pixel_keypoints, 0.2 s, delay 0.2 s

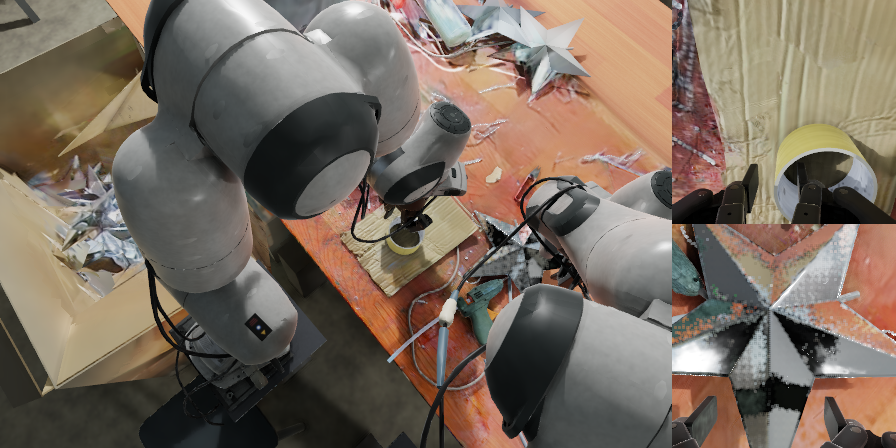R 470 73 945, 0 34 94, 28 -90 32, 89. L 130 -7 986, -12 44 89, 66 71 -26, 37. Camera 966, 0 -34 -94

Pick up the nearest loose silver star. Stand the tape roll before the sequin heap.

R748526503717569512720533494 L573455501561501506555491496
